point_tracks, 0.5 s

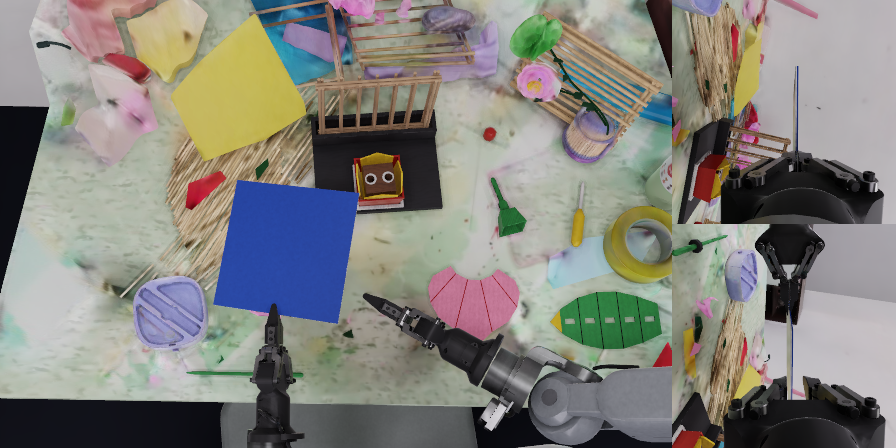R 50 108 1126, -85 -45 29, -22 -20 -95, 20. L -91 126 1158, 0 -98 22, -23 -21 -95, 3. Camera 1326, 0 -28 -96
0: (444.8, 340.1, 1.092)
1: (373.3, 300.7, 1.145)
2: (368.3, 297.6, 1.107)
10: (273.4, 392.3, 1.132)
11: (271.9, 308.5, 1.147)
12: (276.8, 310.1, 1.169)

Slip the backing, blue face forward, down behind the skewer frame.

0: (444.9, 340.5, 1.092)
1: (373.4, 301.1, 1.146)
2: (368.4, 298.0, 1.108)
10: (276.1, 390.3, 1.131)
11: (275.4, 306.6, 1.147)
12: (279.5, 308.0, 1.166)
